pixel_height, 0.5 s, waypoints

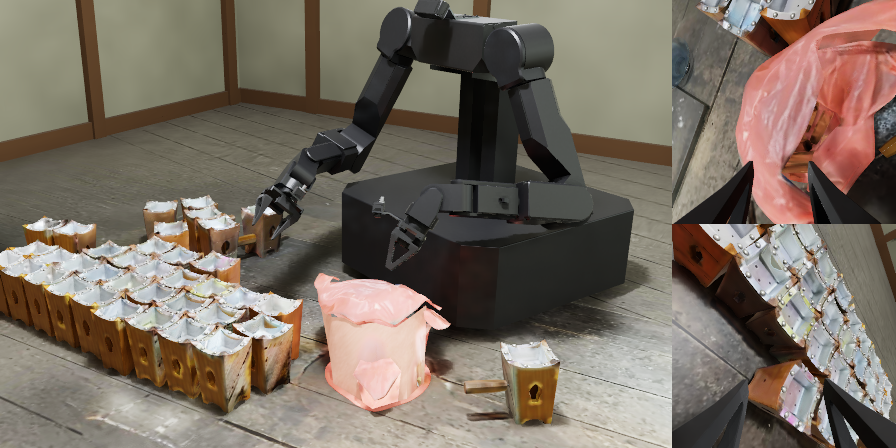R -173 677 1823, -48 62 -62, -75 -65 -6, 57. L 120 678 1600, -54 79 -30, 10 42 90, 42. Camera 916, 0 34 94, 100 0 0

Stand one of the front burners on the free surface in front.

R263251208539460512499 L400277210494524465501
